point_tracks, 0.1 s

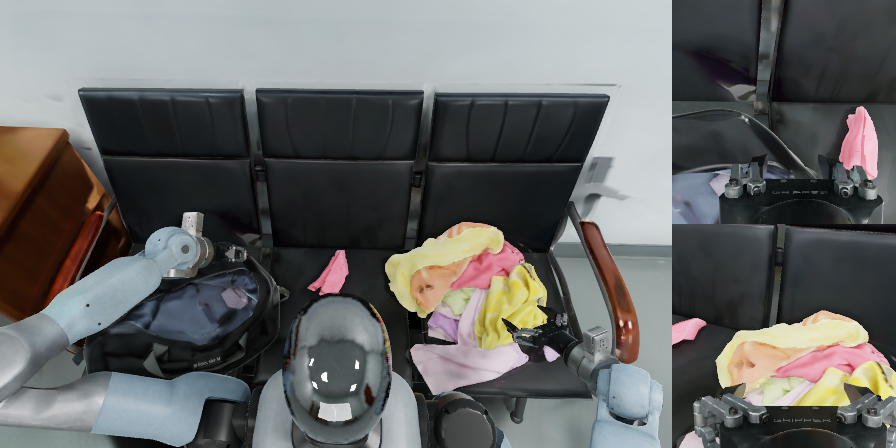R 467 224 1001, -26 -30 92, 94 -27 18, 104. L -271 89 1100, 24 12 96, 97 -2 -24, 57. Camera 1231, -1 -57 -82
0: (555.9, 338.3, 0.891)
1: (498.2, 319.4, 0.990)
2: (539.8, 304.2, 1.013)
10: (216.3, 253.7, 0.984)
11: (251.9, 256.0, 1.090)
12: (227.0, 255.9, 1.109)

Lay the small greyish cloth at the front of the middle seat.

10: (213.6, 266.5, 1.027)
11: (246.1, 264.3, 1.137)
12: (222.1, 268.4, 1.150)
